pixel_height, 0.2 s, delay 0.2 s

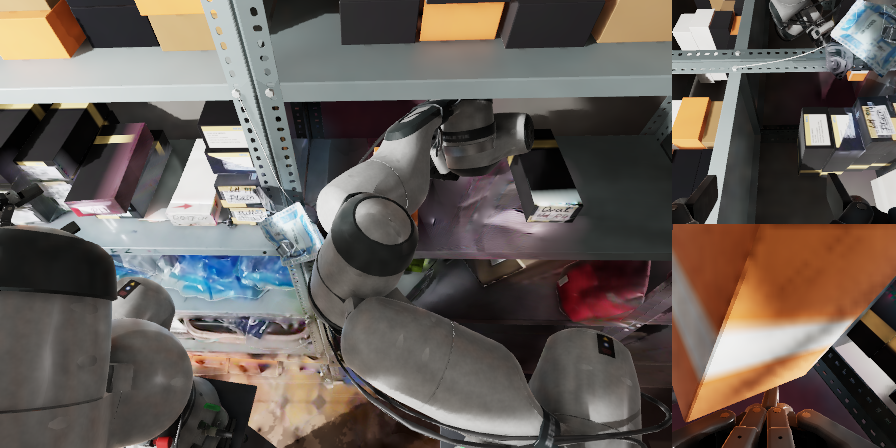R 111 724 778, -67 53 52, -74 -55 -39, 0. L -440 456 378, 69 0 72, 0 100 0, 89. Camera 796, -4 81 59, 100 5 0

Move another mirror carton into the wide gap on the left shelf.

R392153067499499499499 L061207340500500500501
